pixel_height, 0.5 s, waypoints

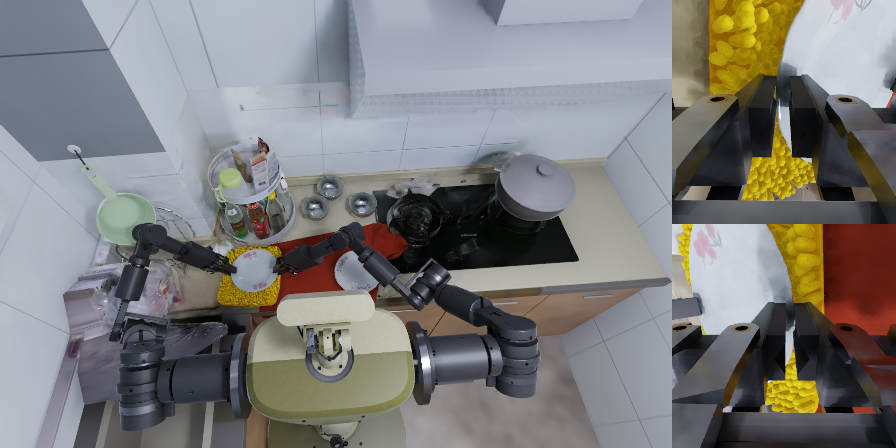R -220 1234 589, -66 75 7, 75 66 -8, 5. L -395 1235 590, 56 83 3, 82 -56 8, 8. Camera 1278, -1 84 54, 100 1 0

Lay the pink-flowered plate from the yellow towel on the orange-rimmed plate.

R327265076501500501495 L277265077501499500492
